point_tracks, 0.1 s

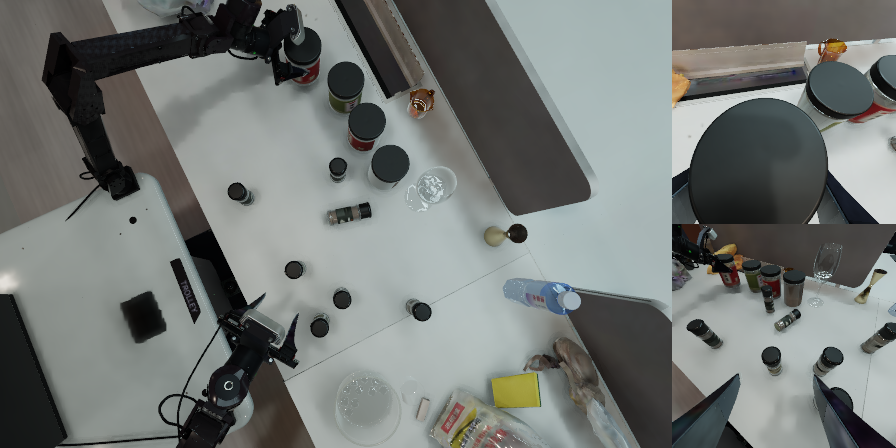R -117 167 743, 43 -70 57, 86 50 -4, 66. L -82 -399 881, 77 -5 64, 15 98 -11, 83. Camera 948, 0 -9 -100
0: (242.3, 363.0, 0.674)
1: (258.7, 297.1, 0.745)
2: (295.7, 319.1, 0.741)
10: (255.1, 40.9, 0.805)
11: (304.4, 74.7, 0.876)
12: (298.3, 34.0, 0.887)

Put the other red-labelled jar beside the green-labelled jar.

0: (242.4, 363.1, 0.674)
1: (258.7, 297.1, 0.745)
2: (295.8, 319.2, 0.741)
10: (271.3, 31.4, 0.805)
11: (320.0, 51.0, 0.875)
12: (313.0, 27.3, 0.881)
